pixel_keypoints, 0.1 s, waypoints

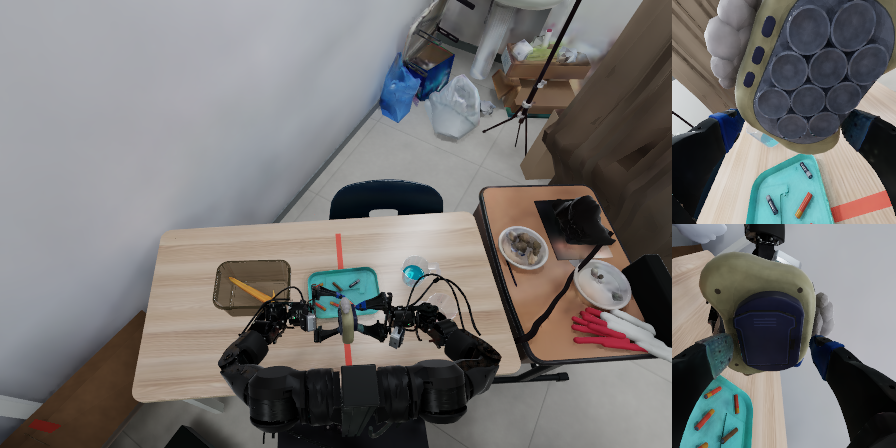R 58 258 1051, -99 -2 -11, 6 -88 -48, 63. L 22 252 1085, 100 -4 -4, 4 100 6, 81. Camera 1244, 0 -53 -85

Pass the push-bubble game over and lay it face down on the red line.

R562635497519649491520631509 L466634501508648499508616501
